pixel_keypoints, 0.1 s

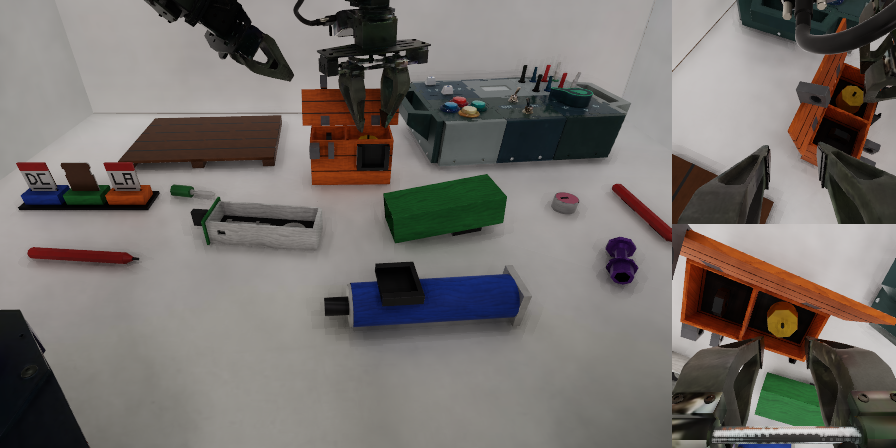R 54 -152 586, 3 82 58, 93 -24 29, 35. L -82 -225 582, 69 33 65, 46 49 -74, 30. Camera 324, -1 -80 -60

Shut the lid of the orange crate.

R562203452539344466572338456 L381237546457308549446296538
